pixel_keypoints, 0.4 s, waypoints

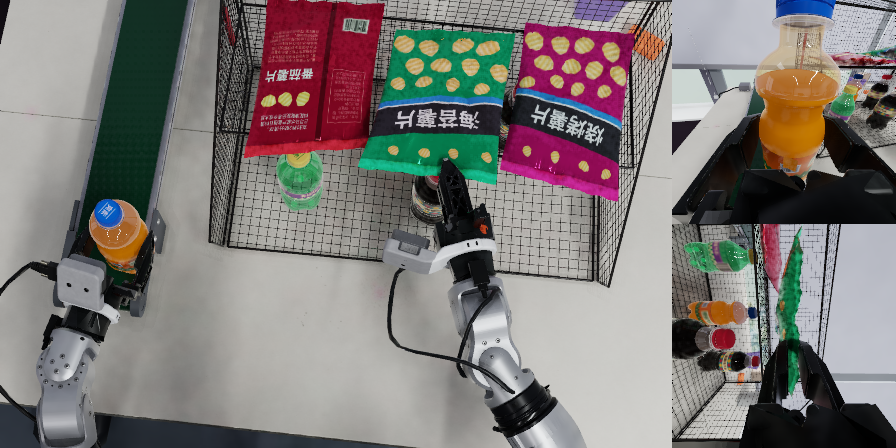R 124 -60 1158, -20 -93 31, 0 -31 -95, 10. L -248 9 1211, 29 -89 36, 96 27 -11, 60. Camera 1328, 0 -30 -95

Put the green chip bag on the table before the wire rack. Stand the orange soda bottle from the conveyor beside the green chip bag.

R638582489613430483615422491 L258660492312522490281508487
